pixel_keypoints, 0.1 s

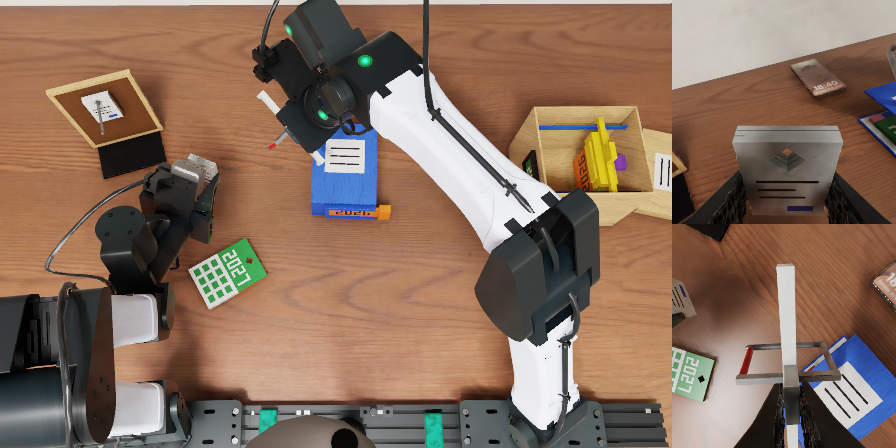R -55 -139 781, -41 7 91, 64 -69 34, 8. L -199 -70 828, 32 -77 55, 93 37 -3, 39. Camera 883, 0 -34 -94

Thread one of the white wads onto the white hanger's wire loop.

R495317500456358501465345498 L338507497398429491387417491
